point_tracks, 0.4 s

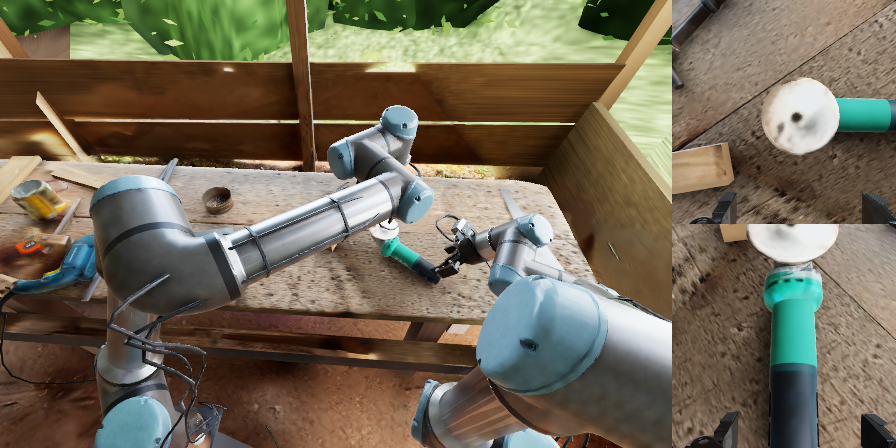R 313 112 935, -39 32 86, 62 -60 51, 87. L 115 -31 874, -4 57 82, 79 52 -33, 88. Camera 890, 0 -64 -77
0: (470.0, 251.3, 0.832)
1: (431.5, 273.3, 0.908)
2: (447.5, 249.8, 0.962)
10: (383.9, 184.1, 0.776)
11: (392.9, 223.0, 0.857)
12: (361.1, 203.5, 0.892)

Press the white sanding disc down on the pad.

0: (486.0, 241.3, 0.775)
1: (443.4, 265.7, 0.852)
2: (459.8, 241.0, 0.906)
10: (383.8, 184.0, 0.776)
11: (392.8, 222.9, 0.857)
12: (361.1, 203.4, 0.892)
